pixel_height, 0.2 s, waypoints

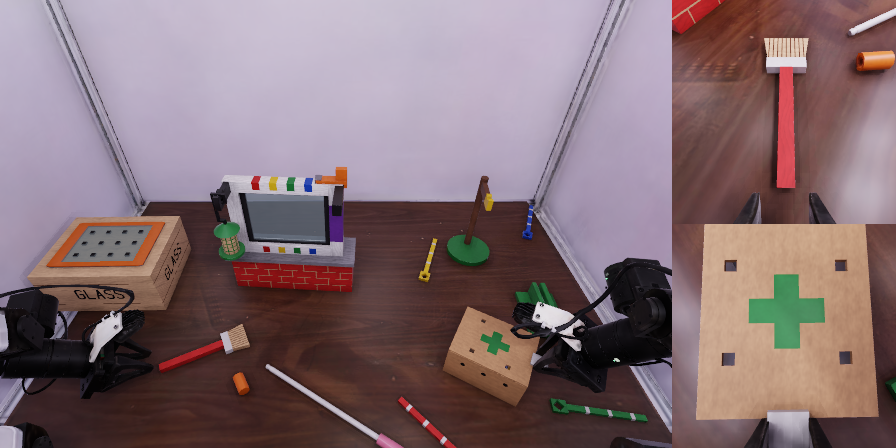R 335 585 346, -40 86 31, 52 -6 85, 24. L -352 621 371, 69 63 34, 44 0 -90, 30. Camera 663, -1 64 77, 100 1 0

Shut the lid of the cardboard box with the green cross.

R545363078498500498499 L144361043500500500501
